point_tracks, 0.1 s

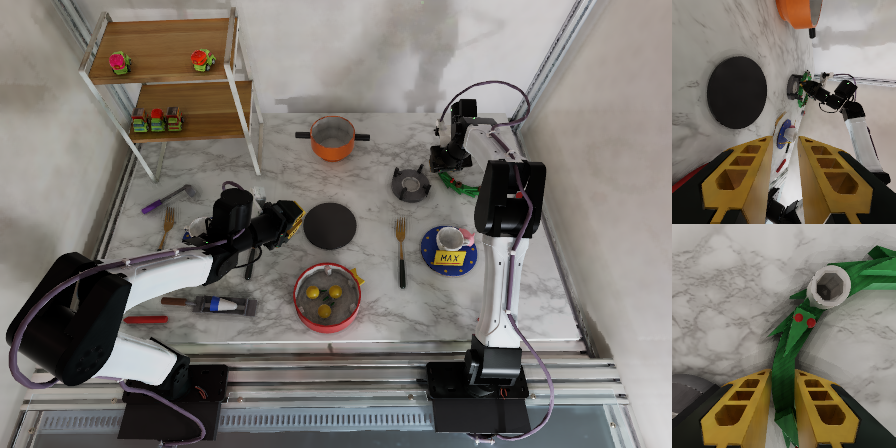R 297 -160 1065, -5 18 98, 99 -10 7, 19. L -82 -17 837, 68 -28 68, 34 -70 -63, 21. Camera 850, 1 -50 -86
0: (456.4, 151.7, 0.947)
1: (434.3, 167.9, 1.063)
2: (447.6, 166.7, 1.066)
10: (254.5, 232.2, 0.756)
11: (301.8, 209.5, 0.824)
12: (296.6, 222.7, 0.850)

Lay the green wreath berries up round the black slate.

0: (457.0, 151.2, 0.943)
1: (435.7, 167.6, 1.060)
2: (447.1, 166.6, 1.062)
10: (254.5, 232.2, 0.756)
11: (301.9, 209.4, 0.824)
12: (296.5, 222.9, 0.851)
